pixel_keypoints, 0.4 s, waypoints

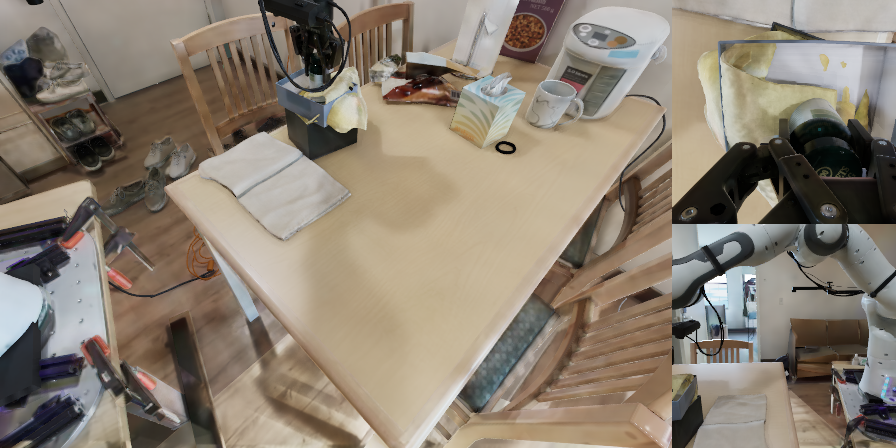R -43 -350 767, -1 64 77, -77 -50 40, 50. Camera 562, 0 -63 -78

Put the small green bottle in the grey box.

R480204514486289523477283502
